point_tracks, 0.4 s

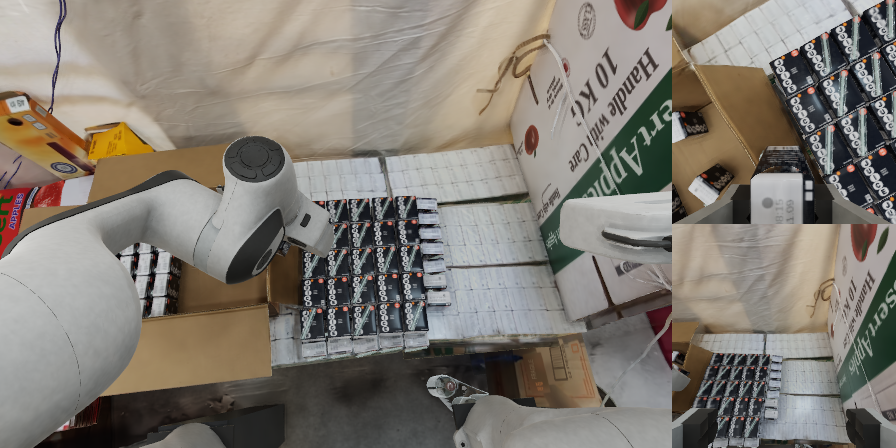R 271 -15 334, -5 -16 99, 100 -8 4, 78. L -103 19 695, -3 34 94, 91 40 -11, 32. Camera 859, 0 -41 -91
0: (813.3, 231.6, 0.215)
1: (584.8, 211.0, 0.332)
2: (690.3, 202.9, 0.335)
10: (272.9, 210.2, 0.582)
11: (293.5, 239.9, 0.692)
12: (268.7, 228.7, 0.698)

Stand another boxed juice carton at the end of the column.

0: (813.3, 231.3, 0.215)
1: (584.8, 210.9, 0.332)
2: (690.3, 202.8, 0.335)
10: (314.9, 235.4, 0.561)
11: (328.9, 261.8, 0.671)
12: (307.8, 245.9, 0.680)
